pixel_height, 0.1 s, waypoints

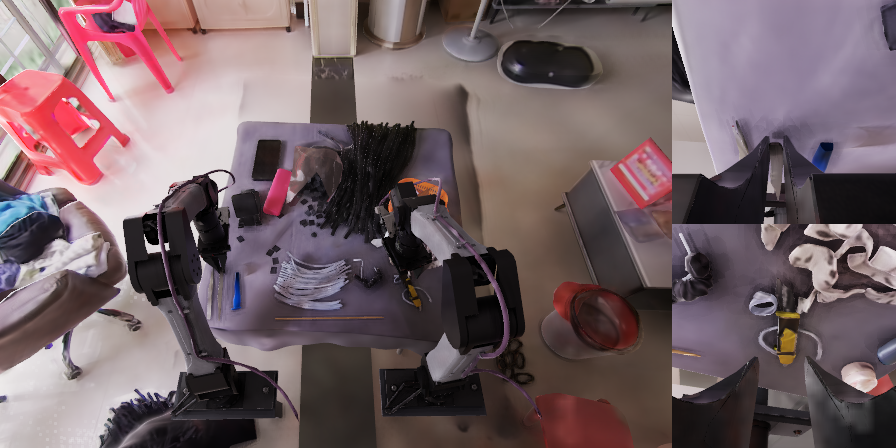R 168 829 340, 0 100 0, 93 0 37, 34. L -316 872 382, 0 99 -17, 99 2 15, 10. Camera 886, -1 86 51, 100 1 0

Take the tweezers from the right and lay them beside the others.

R409275058501501500501 L221267013500500500490
